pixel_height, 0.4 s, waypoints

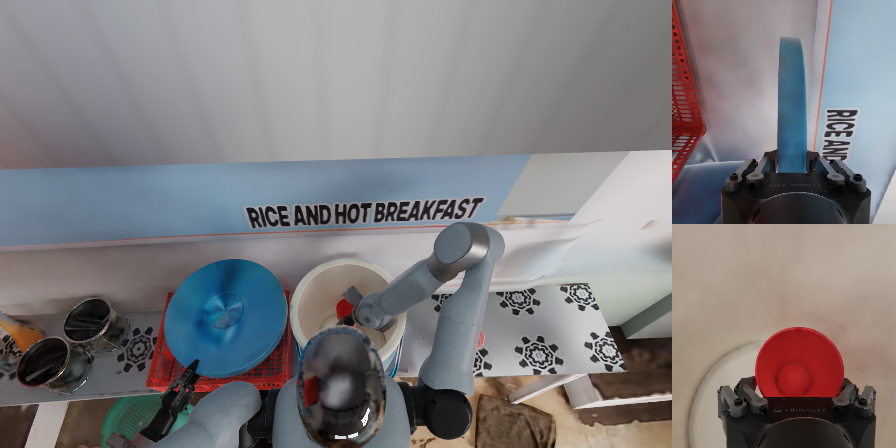R 32 1266 470, -23 93 29, 74 -3 67, 84. L -358 995 248, 39 0 92, 0 -100 0, 32. Camera 1395, -1 83 56, 100 1 0

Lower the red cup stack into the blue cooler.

R353313215501496501501 L199363400500500500484
